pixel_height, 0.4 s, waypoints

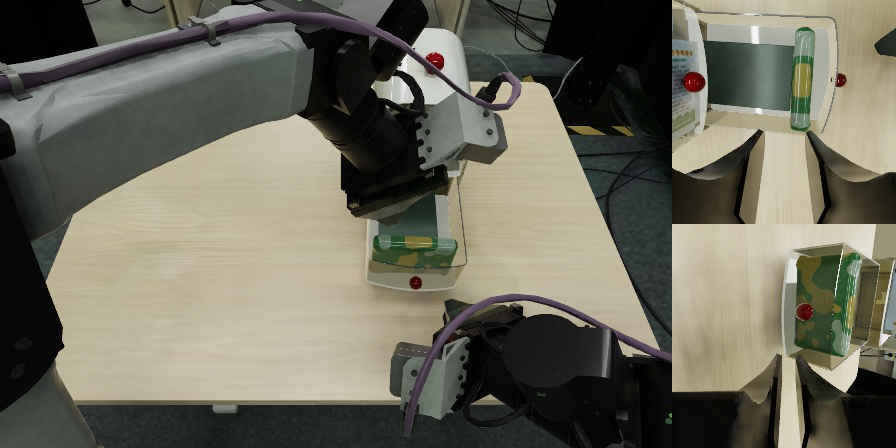R 138 491 239, -55 50 68, 0 -81 59, 11. L 69 414 338, 56 82 10, -1 12 -99, 33. Camera 563, 1 80 60, 100 -1 0

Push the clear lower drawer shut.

R437295071499498504490 L362205167500498499501
